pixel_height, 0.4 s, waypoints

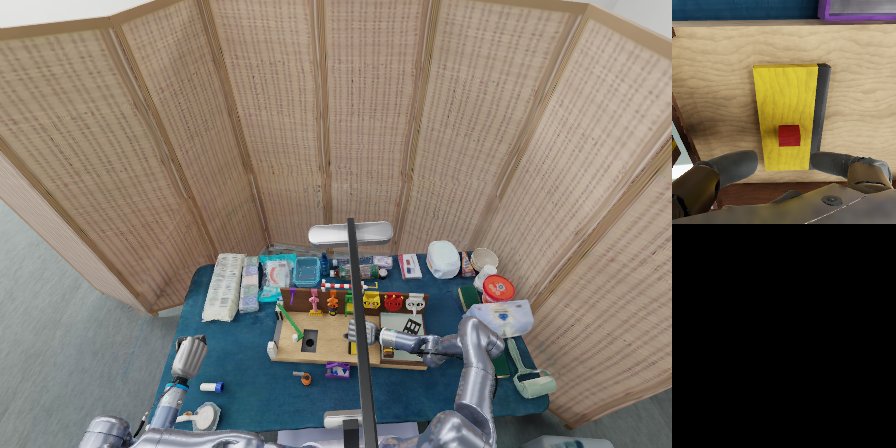R 61 1163 528, 1 96 27, -100 -1 8, 40, tips -13 95 124, -23 134 135, -28 81 85, -45 82 78, -63 85 73. L -486 990 405, -51 71 49, 48 -23 84, 61, tips -2 83 132, 13 138 149, 16 84 79, 34 90 74, 51 88 66. Camera 1252, -2 73 69, 100 2 0

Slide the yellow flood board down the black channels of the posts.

R357336053500498499498m500500500 L188350262500500500508t500500500i500500500
